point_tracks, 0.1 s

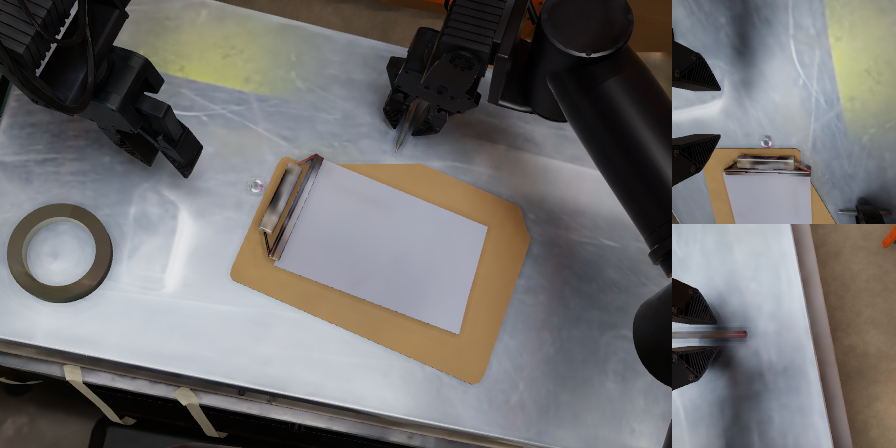R 88 -125 929, -16 25 96, 92 38 5, 20. L -170 -68 787, 21 38 90, 89 30 -33, 41. Camera 860, 15 -24 -96
0: (437.4, 76.2, 0.814)
1: (394.2, 113.1, 0.928)
2: (424.6, 126.0, 0.930)
10: (113.8, 94.4, 0.679)
11: (193.7, 165.1, 0.777)
12: (144.8, 149.1, 0.797)

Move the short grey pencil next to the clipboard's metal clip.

0: (436.4, 76.8, 0.817)
1: (393.6, 113.4, 0.931)
2: (424.2, 126.4, 0.933)
10: (113.6, 94.2, 0.679)
11: (193.4, 164.7, 0.777)
12: (145.1, 148.9, 0.797)
